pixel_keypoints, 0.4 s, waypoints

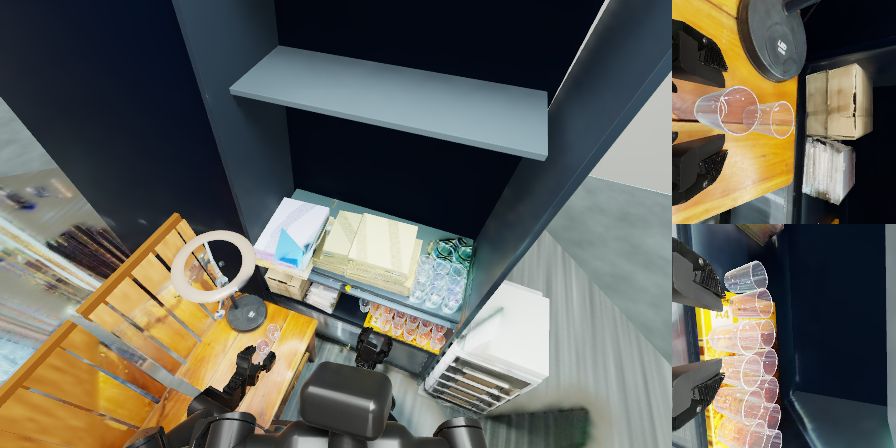R 172 432 1344, 42 -43 80, 89 36 -27, 55. L -287 501 1343, 23 -28 93, 96 23 -16, 55. Camera 1397, 2 -63 -78

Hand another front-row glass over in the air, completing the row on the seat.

R535688544537652540552661543 L414718500438693499418683500
